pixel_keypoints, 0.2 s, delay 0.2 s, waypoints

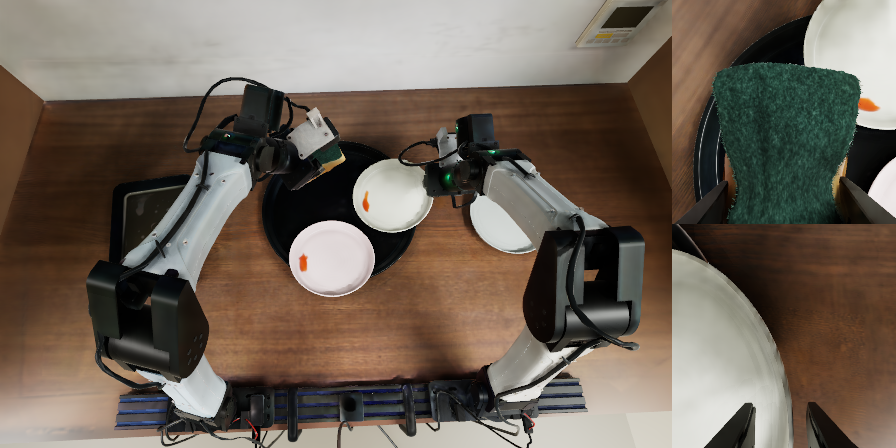R 215 -91 816, -20 0 98, 98 -9 20, 25. L -46 -124 719, 47 -9 88, 54 81 -21, 49. Camera 794, 0 -36 -93

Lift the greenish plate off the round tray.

R621433513583444511604442512 L472413544514440530499409536
